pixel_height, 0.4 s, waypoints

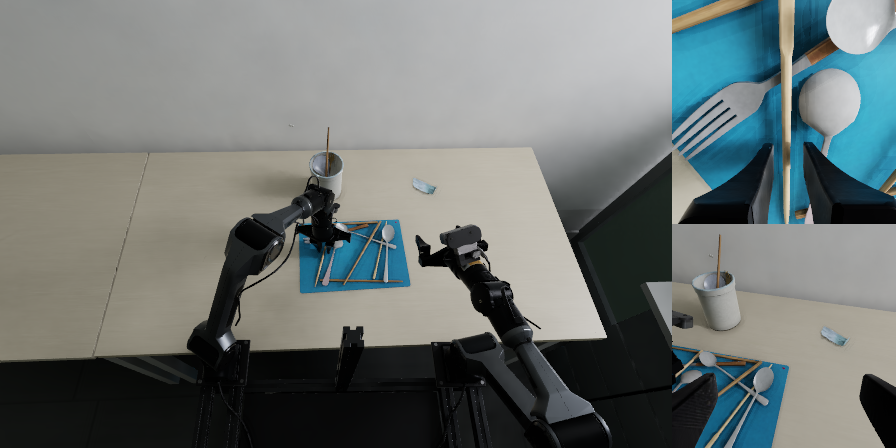R 272 801 440, -23 44 87, 97 -1 26, 100. L -10 1019 513, 7 98 -17, 97 -10 -22, 21. Camera 1046, 2 86 51, 100 -2 0

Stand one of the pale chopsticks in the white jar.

R439236245500500500501 L325249019501500500501
